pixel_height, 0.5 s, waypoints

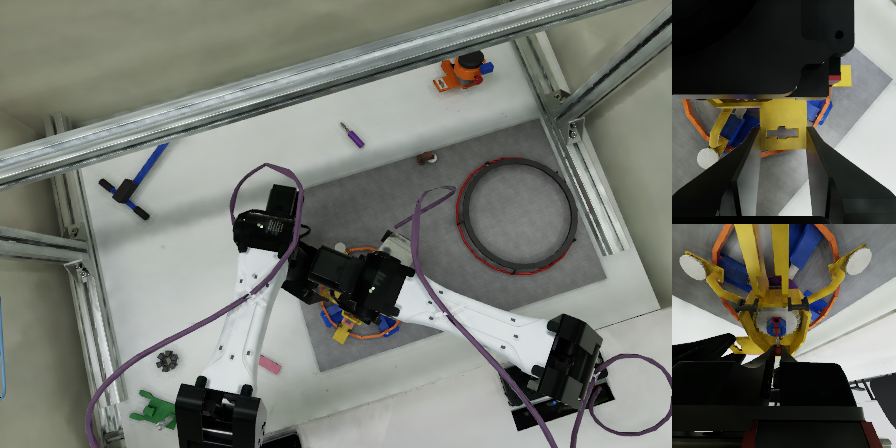R 38 854 7, 0 100 0, 85 -1 -53, 9. L -18 852 47, 28 94 -18, -53 0 -85, 37. Camera 956, 0 98 19, 100 0 0

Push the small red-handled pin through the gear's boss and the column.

R361300103501499500491 L326286104500500500463
